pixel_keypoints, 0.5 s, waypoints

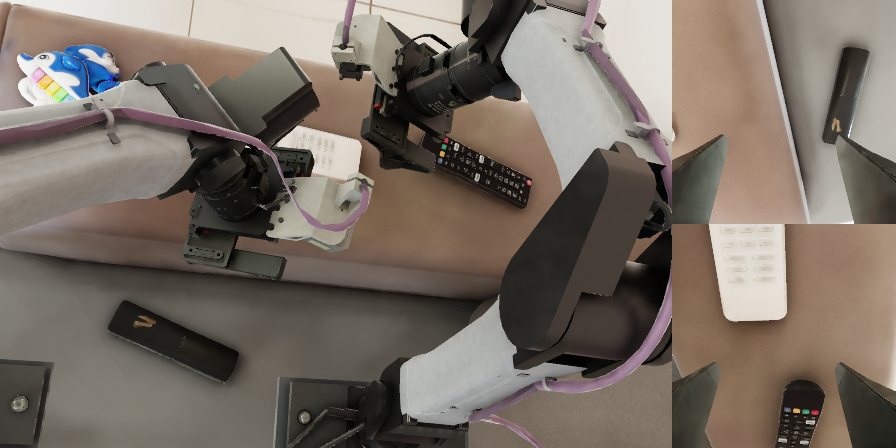R 65 -113 720, -62 15 77, 18 -93 32, 86. L -102 6 660, 23 42 88, -24 90 -37, 81. Camera 868, 27 -27 -92

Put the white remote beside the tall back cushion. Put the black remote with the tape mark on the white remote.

R541308474464422475479295477 L303572467333695477373570473
